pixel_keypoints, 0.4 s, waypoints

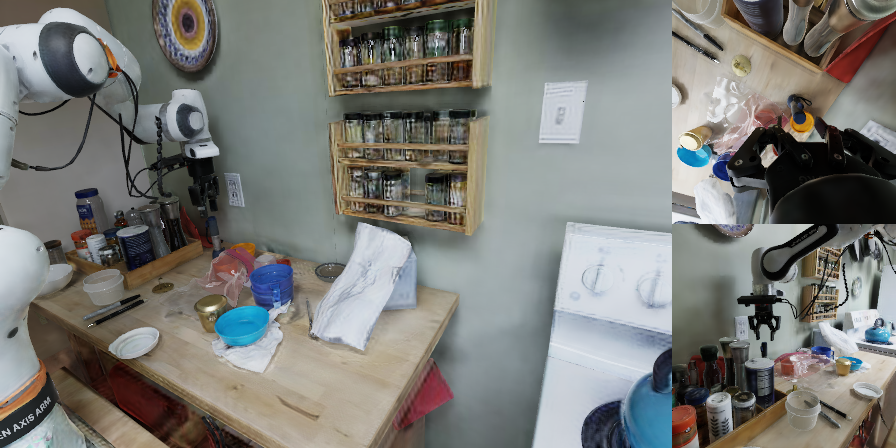R -381 -35 1143, 7 94 33, 13 -33 93, 62. Camera 508, -8 -93 -35

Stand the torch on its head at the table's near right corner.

R370439512372502518382490510
